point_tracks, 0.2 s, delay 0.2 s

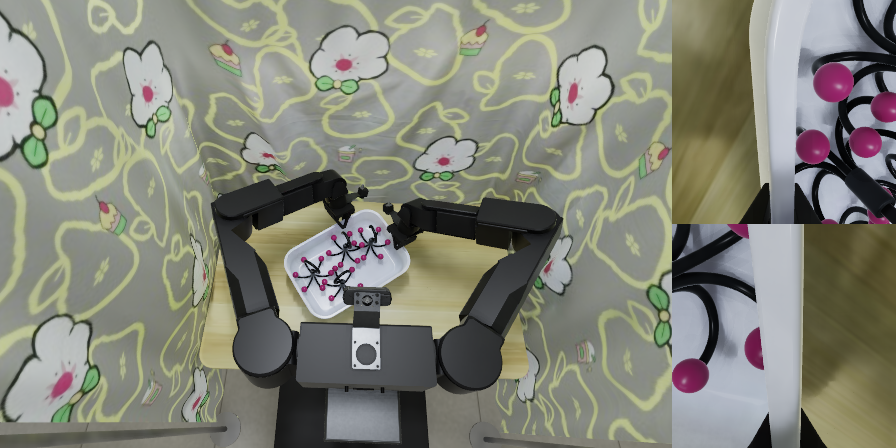R 197 70 1203, -17 65 74, 83 -31 46, 7. L 21 2 1227, 17 74 65, 45 53 -71, 9. Camera 1209, -1 -47 -89
0: (409.3, 221.5, 1.114)
1: (394.4, 247.5, 1.197)
2: (400.7, 244.6, 1.209)
10: (336.4, 195.7, 1.149)
11: (344.7, 227.0, 1.217)
12: (340.5, 222.2, 1.238)

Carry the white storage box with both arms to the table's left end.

0: (396.4, 233.7, 1.091)
1: (379.4, 257.2, 1.176)
2: (384.7, 255.9, 1.185)
10: (325.5, 195.6, 1.144)
11: (330.4, 226.9, 1.216)
12: (328.5, 223.2, 1.230)
